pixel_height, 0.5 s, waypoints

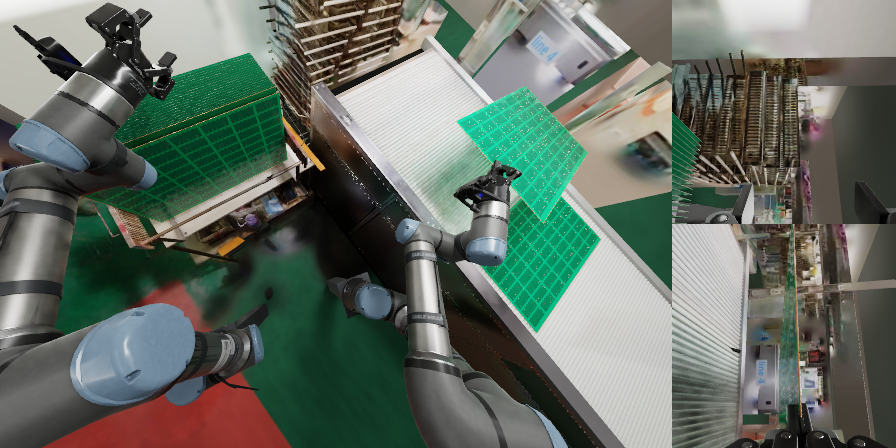R 567 427 316, 44 10 89, 9 -99 6, 3. L -321 344 481, 31 0 95, 0 -100 0, 70. Camera 674, 16 96 25, 99 -16 0

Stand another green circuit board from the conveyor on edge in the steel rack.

R503162270507500489497 L159036330500500500499
